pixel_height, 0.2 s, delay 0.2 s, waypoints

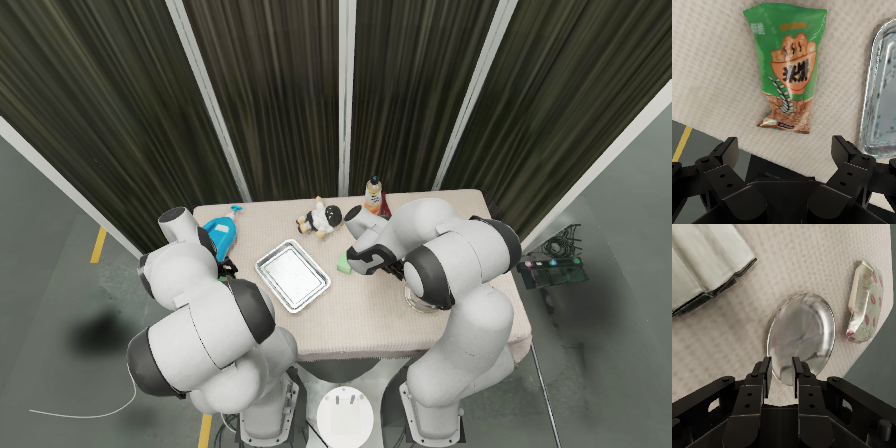R 223 1148 509, 55 79 -28, 71 -61 -35, 20. L -374 1066 430, 15 96 -22, 82 0 57, 85. Camera 1224, -1 85 53, 100 1 0

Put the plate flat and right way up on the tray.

R402278056499503495501 L221289158500499500501
